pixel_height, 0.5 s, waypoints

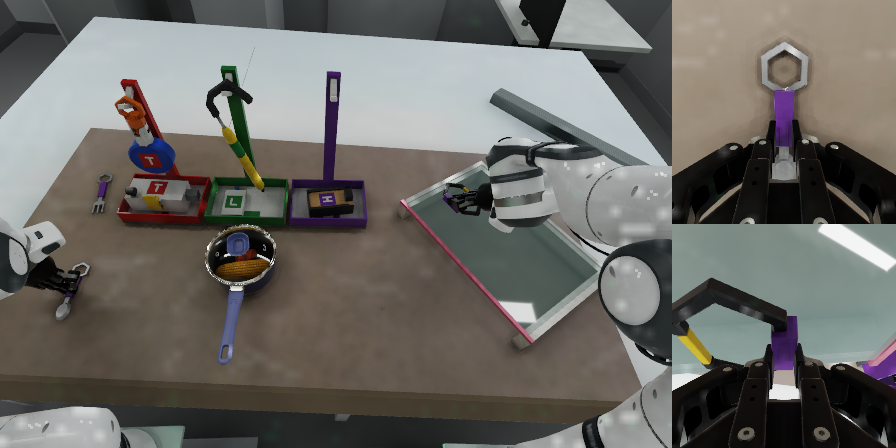R 381 771 635, -40 76 51, -84 -8 -54, 19. L -614 834 360, 0 100 7, 100 0 2, 18. Camera 851, 4 82 57, 100 -5 0

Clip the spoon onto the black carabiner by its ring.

R458186142502496497481 L053273096501506500483
